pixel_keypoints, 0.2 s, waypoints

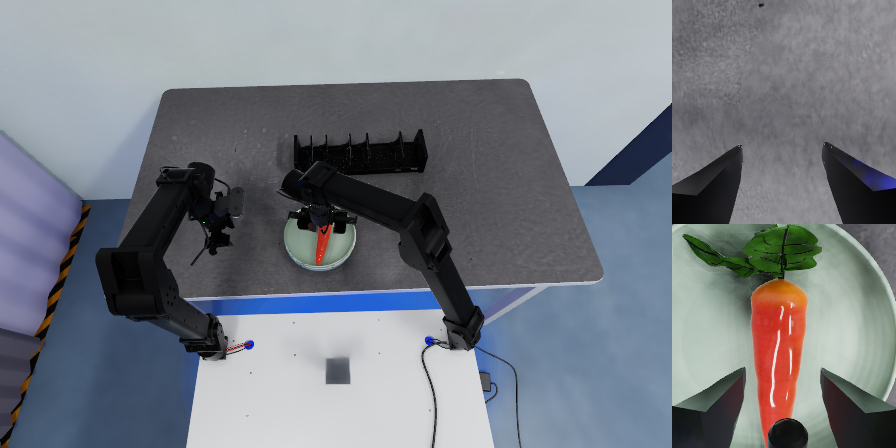R -31 19 953, 4 43 90, 99 10 -10, 47. L -279 30 930, 20 47 86, 5 87 -48, 49. Camera 930, -1 -47 -88

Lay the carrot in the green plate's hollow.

R494467444482499451511504450 L372483500393537498396498502
